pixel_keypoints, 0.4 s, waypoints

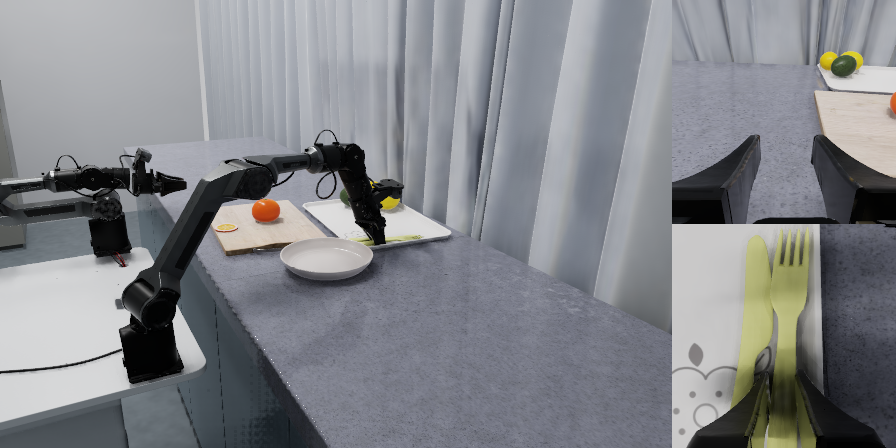R 99 37 1311, 36 82 44, 37 31 -88, 17. L -429 -113 1543, 90 -3 44, 43 26 -87, 40. Camera 480, 0 -94 -33

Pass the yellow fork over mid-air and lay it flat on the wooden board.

R520440495537503490540507501 L304417487351428488348431485
